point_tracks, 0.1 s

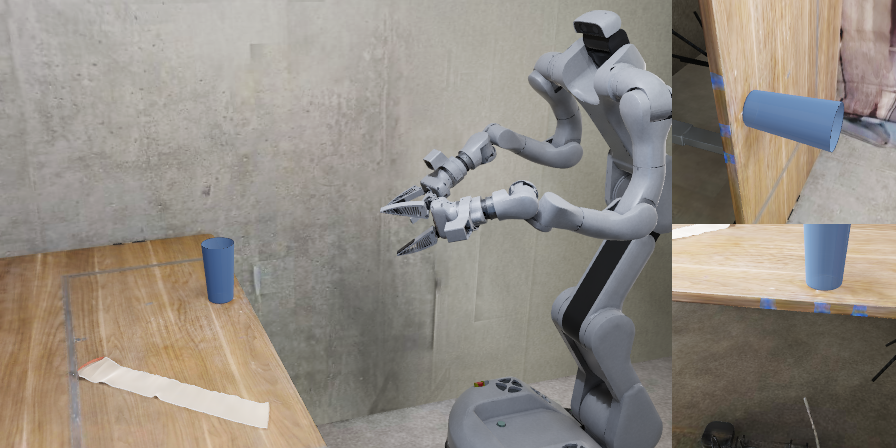R 195 -33 2210, -76 61 -22, -47 -30 83, 118. L 144 19 1891, -92 22 33, -36 -83 -42, 119. Base. Camera 912, 0 -94 -34
0: (430.8, 188.9, 2.236)
1: (414.3, 219.9, 2.152)
2: (388.8, 206.6, 2.267)
10: (437.7, 220.8, 1.852)
11: (383.5, 208.5, 1.862)
12: (401.2, 253.6, 1.921)
base: (0.000, 0.000, 0.000)

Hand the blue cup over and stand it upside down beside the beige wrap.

0: (430.8, 189.0, 2.236)
1: (414.3, 219.9, 2.152)
2: (388.9, 206.6, 2.267)
base: (0.009, 0.000, 0.000)
